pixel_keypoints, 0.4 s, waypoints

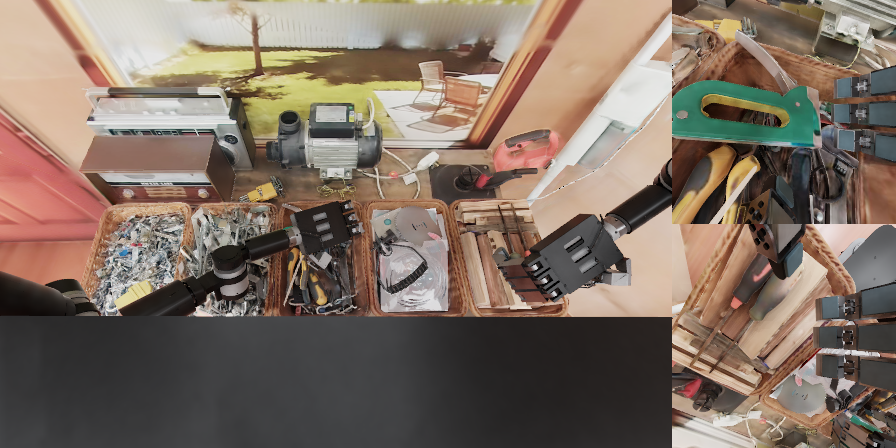R 447 112 727, 7 3 100, 100 3 -7, 44, tips -113 -63 132, -110 -112 131, -86 -132 133, -63 -152 126. L -34 55 894, -38 23 90, 46 -79 39, 79, tips -112 54 139, -131 139 131, -109 164 137, -84 183 129. Base. Head 0 63. Camera 864, 1 -45 -89

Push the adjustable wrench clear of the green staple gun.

R729584501682572500708573501t500499499i500500500m500500500r500500500 L505517501495510499479550502t500501499i503497500m504495501r504495501 B500500499 E500499
